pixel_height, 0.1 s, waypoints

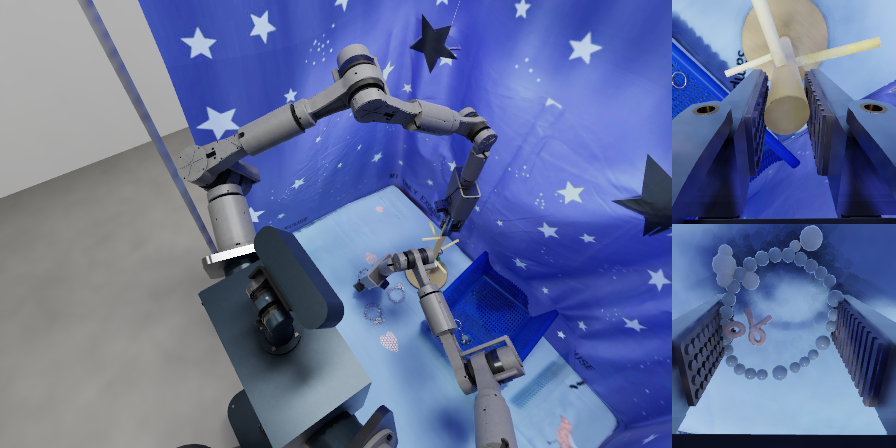R 95 1093 558, -19 92 34, -69 12 -72, 51. L 308 849 589, -1 100 0, -3 -1 100, 19. Camera 1117, 0 82 58, 100 0 0

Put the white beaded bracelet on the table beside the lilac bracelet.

R365279023500500500517 L446228270500520500494
